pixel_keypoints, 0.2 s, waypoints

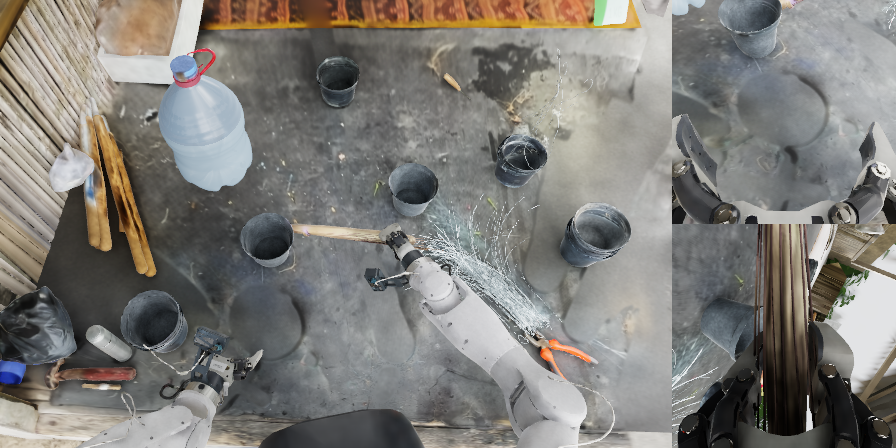R 139 25 1285, -40 -55 74, -40 -62 -68, 29. L -228 267 1134, 30 -56 77, 94 29 -16, 125. Camera 1352, -1 -47 -88

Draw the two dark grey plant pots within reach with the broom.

R566585480545543474542537489 L376735500433689499372656500
